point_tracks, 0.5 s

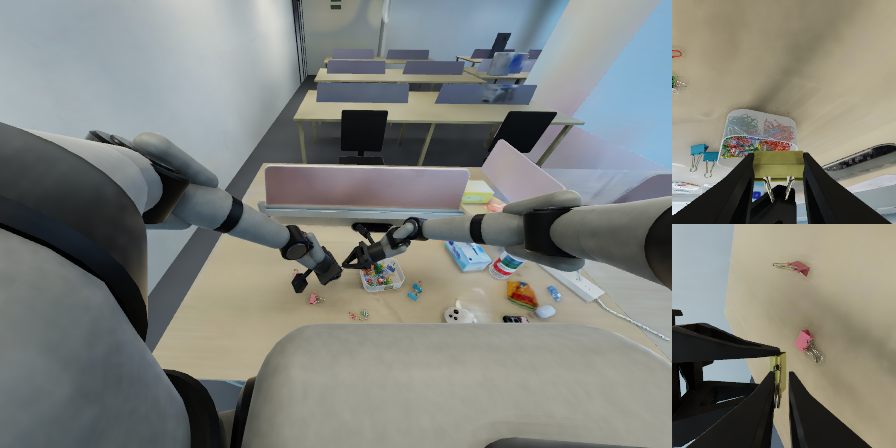R 33 134 658, -86 42 29, 47 41 78, 9. L -3 158 650, 40 46 79, -49 -62 61, 31. Base. Camera 690, 0 -71 -71
0: (379.7, 250.8, 0.623)
1: (344.1, 263.7, 0.647)
2: (347.9, 265.9, 0.670)
10: (317.7, 260.9, 0.555)
11: (331.3, 266.7, 0.666)
12: (339.0, 278.8, 0.635)
base: (0.000, 0.000, 0.000)

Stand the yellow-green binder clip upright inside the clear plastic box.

0: (379.2, 250.8, 0.622)
1: (344.0, 264.0, 0.648)
2: (346.8, 265.7, 0.665)
10: (317.8, 260.7, 0.554)
11: (331.7, 267.0, 0.664)
12: (338.7, 277.8, 0.636)
base: (0.000, 0.000, -0.001)
